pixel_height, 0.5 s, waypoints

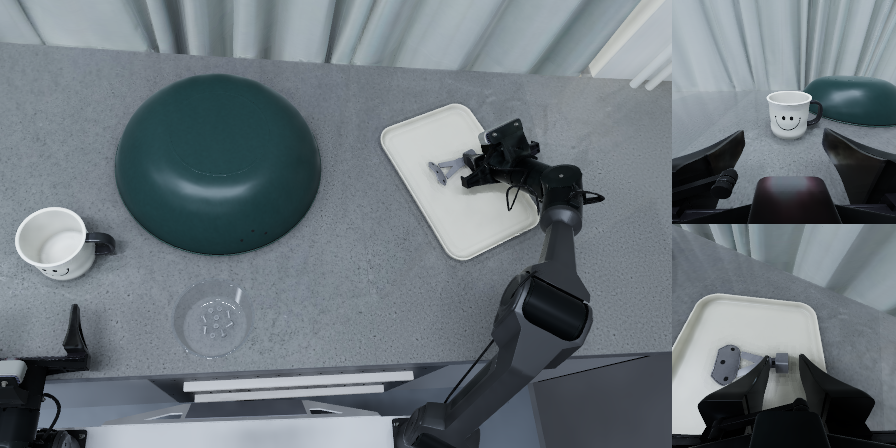R 408 804 525, -28 68 68, 87 -13 48, 37. L -304 778 176, -8 11 99, 100 2 7, 100. Camera 847, 15 90 40, 99 -16 0

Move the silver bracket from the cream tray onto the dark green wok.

R473153045503497500499
